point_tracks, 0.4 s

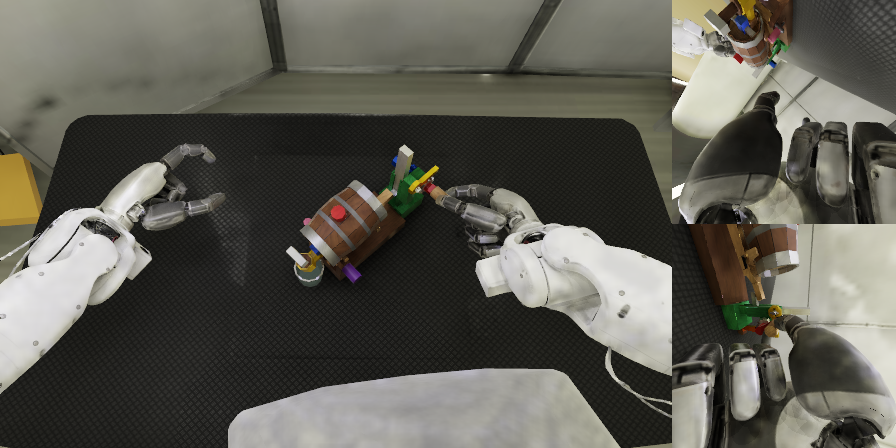R 170 -41 737, -83 -22 51, -54 14 -83, 16, tips -37 -85 195, -35 -106 195, -18 -77 99, 1 -78 93, 19 -85 82. L -197 -65 735, 82 -5 57, -31 -87 38, 60, tips -55 64 200, -54 135 201, -21 74 101, -1 77 95, 18 83 84. Camera 786, 0 -42 -91
0: (521.4, 214.1, 0.676)
1: (446.9, 197.0, 0.752)
2: (439.0, 199.3, 0.722)
3: (-0.037, -0.085, 0.195)
4: (-0.035, -0.106, 0.195)
5: (-0.018, -0.077, 0.099)
6: (0.001, -0.078, 0.093)
7: (0.019, -0.085, 0.082)
10: (130.2, 182.2, 0.667)
11: (206.5, 162.0, 0.750)
12: (217.0, 204.1, 0.720)
13: (-0.055, 0.064, 0.200)
14: (-0.054, 0.135, 0.201)
15: (-0.021, 0.074, 0.101)
16: (-0.001, 0.077, 0.095)
17: (0.018, 0.083, 0.084)

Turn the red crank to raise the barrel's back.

0: (527.8, 208.5, 0.677)
1: (451.3, 192.3, 0.747)
2: (447.0, 193.4, 0.730)
3: (-0.038, -0.085, 0.196)
4: (-0.035, -0.106, 0.196)
10: (130.2, 182.3, 0.667)
11: (206.2, 161.2, 0.751)
12: (217.3, 204.9, 0.719)
13: (-0.055, 0.065, 0.200)
14: (-0.053, 0.134, 0.201)
